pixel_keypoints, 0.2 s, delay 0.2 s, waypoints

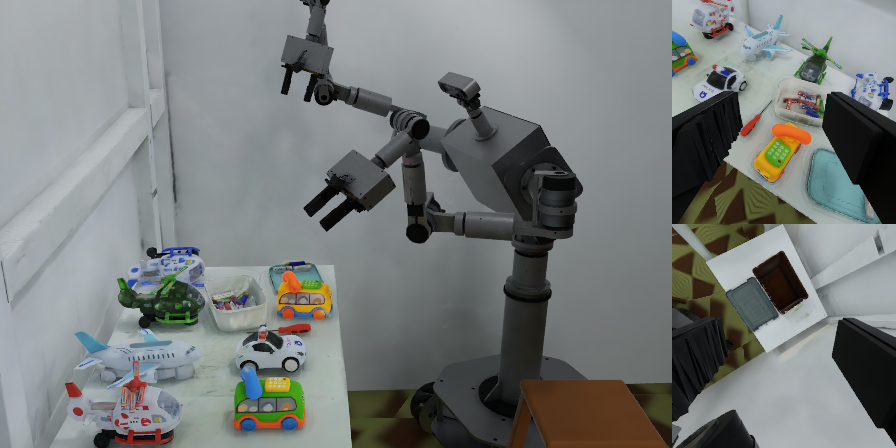R -121 -397 2237, -28 94 20, -86 -34 38, 72. L -36 -17 1588, -74 66 -12, -51 -44 74, 60. Camera 766, 0 -94 -34

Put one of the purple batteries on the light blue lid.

R471249500473313500448300500 L476466520433519522449538524
